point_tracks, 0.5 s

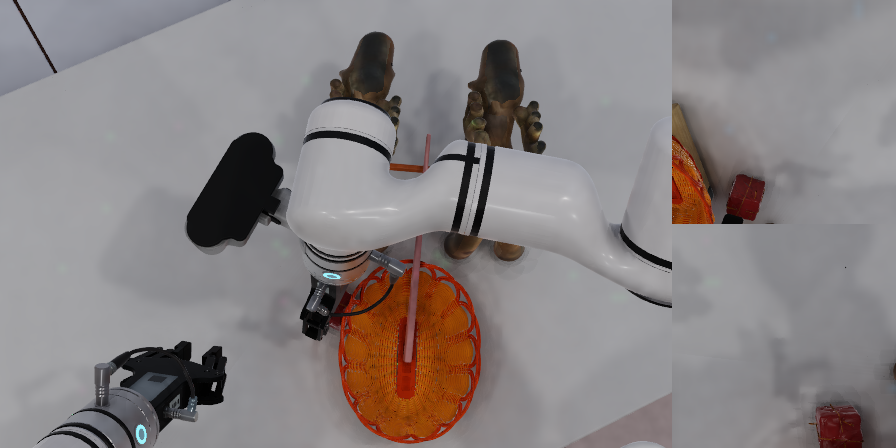R -1 67 944, 0 32 95, 44 -85 29, 58. L -120 115 879, 26 -23 94, -96 -11 24, 23. Camera 1002, 0 -32 -95
0: (334.7, 258.5, 0.830)
1: (315.9, 331.8, 0.933)
2: (352.7, 259.2, 0.955)
10: (137.1, 411.7, 0.767)
11: (175.1, 353.0, 0.885)
12: (221.6, 359.9, 0.874)

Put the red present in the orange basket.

0: (331.3, 258.4, 0.844)
1: (313.6, 330.1, 0.947)
2: (350.9, 258.6, 0.968)
10: (135.3, 413.7, 0.767)
11: (173.2, 355.0, 0.885)
12: (219.9, 361.9, 0.875)
